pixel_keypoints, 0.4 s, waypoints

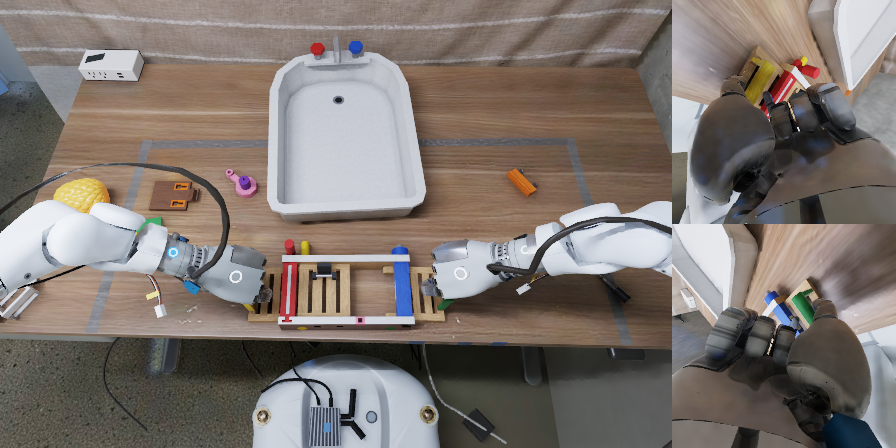R 203 103 808, 0 1 100, 100 -1 0, 34, tips -51 -140 234, -47 -182 234, -20 -142 134, 1 -143 131, 21 -149 123. L -163 120 819, 1 3 100, 100 0 -1, 34, tips -67 144 219, -66 187 220, -32 149 122, -11 150 120, 9 156 112. Camera 845, -1 -46 -89

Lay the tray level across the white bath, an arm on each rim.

R628597501593585501624585501t500500500i500500500m500500500 L398606502428592502397592501t500500500i500500500r500500500
